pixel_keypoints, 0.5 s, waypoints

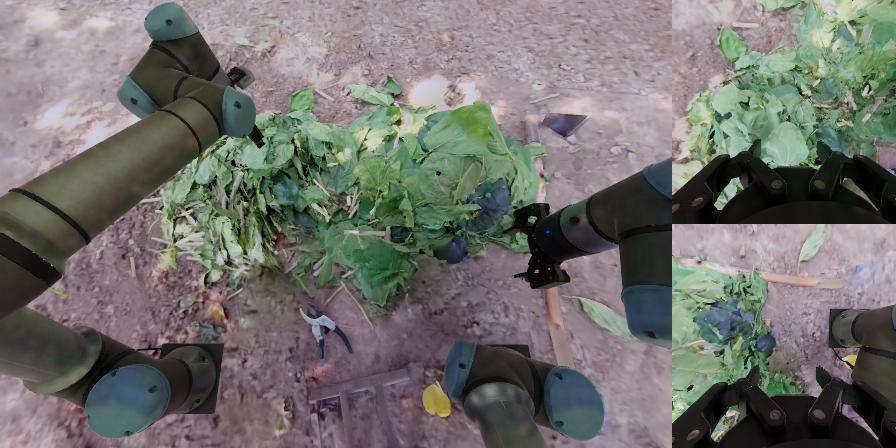R 365 63 550, 0 34 94, -1 94 -34, 88. L -233 -239 743, 19 34 92, 70 61 -37, 88. Camera 1041, 0 -34 -94

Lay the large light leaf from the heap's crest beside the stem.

R721520500670510498681583502 L406349575436405573415375562
